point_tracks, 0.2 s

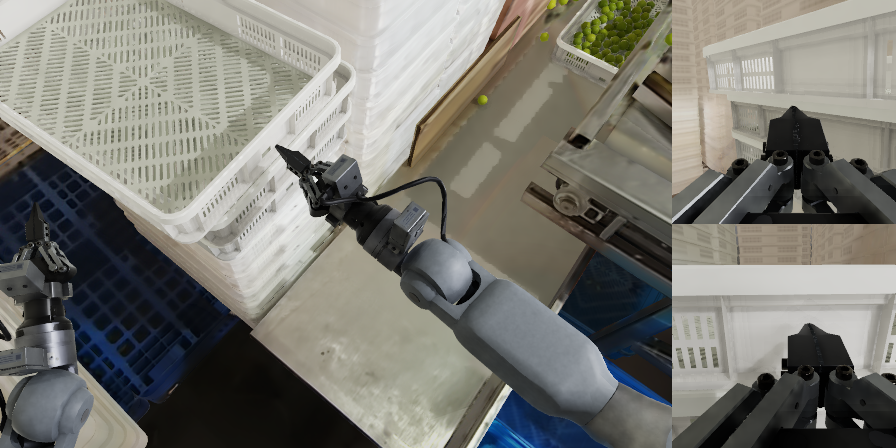R -84 -112 730, -77 -62 18, 64 -68 36, 0. L -455 -24 737, -19 -96 20, 98 -18 9, 0. Camera 1263, 0 -47 -88
0: (341.3, 198.5, 0.708)
1: (275.5, 153.9, 0.726)
2: (284.5, 145.6, 0.733)
10: (41.6, 286.4, 0.713)
11: (43.1, 207.3, 0.738)
12: (29.4, 209.5, 0.736)

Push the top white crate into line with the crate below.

0: (337.9, 199.7, 0.710)
1: (272.6, 154.9, 0.727)
2: (281.7, 146.6, 0.735)
10: (41.6, 286.4, 0.713)
11: (43.1, 207.3, 0.738)
12: (29.4, 209.6, 0.736)
